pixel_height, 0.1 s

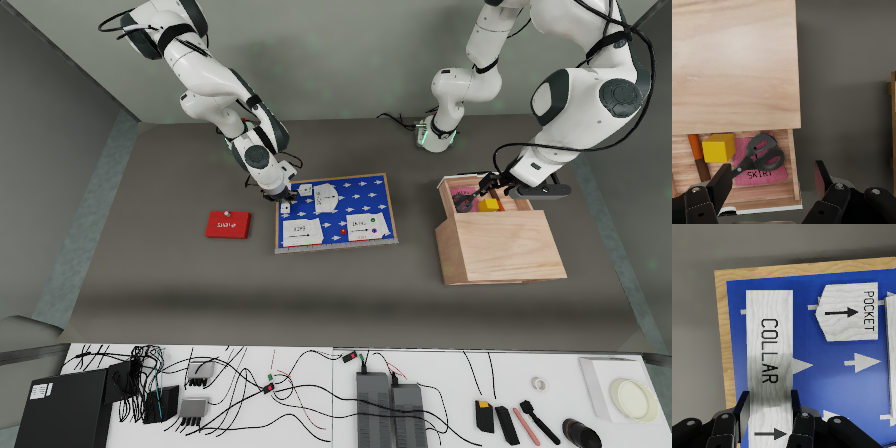R -255 871 413, -4 100 7, 100 3 2, 37. L 469 659 329, 0 100 0, -100 0 1, 72. Camera 1054, -4 94 33, 100 4 0

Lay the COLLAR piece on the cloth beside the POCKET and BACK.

R287204161500493496463 L494193396500500500499
